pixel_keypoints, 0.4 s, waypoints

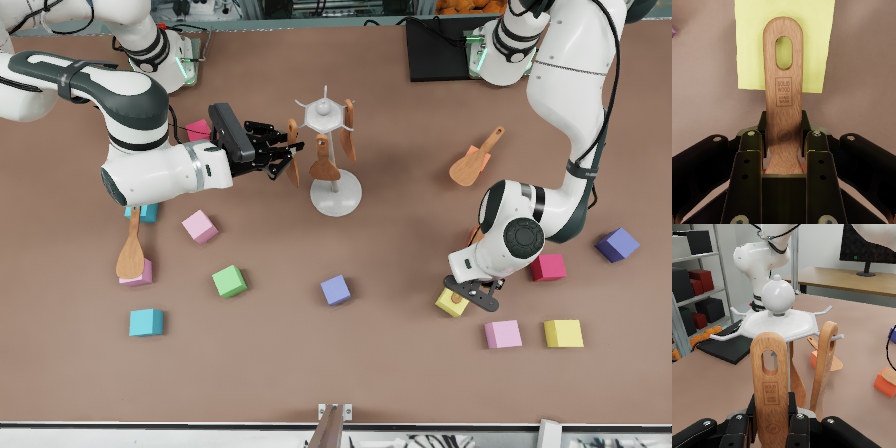R -86 -171 830, 80 -32 50, 50 82 -28, 27. L 334 135 1022, 3 32 95, -85 -50 19, 27. Camera 1079, -3 -31 -95

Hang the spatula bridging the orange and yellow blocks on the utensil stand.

R413395510463372503467382512 L645563501626576498633582503
